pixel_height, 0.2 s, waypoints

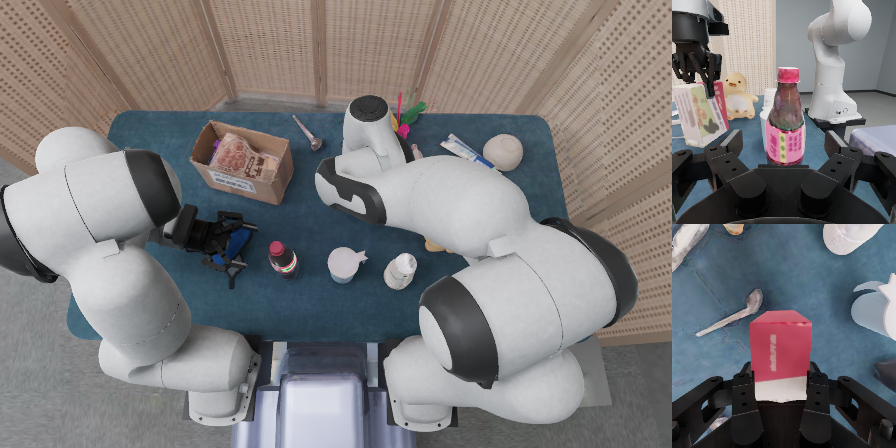R 64 911 434, 1 100 -1, -48 0 -88, 42. L -200 911 276, 97 11 -20, -20 0 -98, 85. Camera 1081, 1 94 35, 100 -1 0

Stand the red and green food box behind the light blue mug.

R351192167500500500460 L250247170500500500499
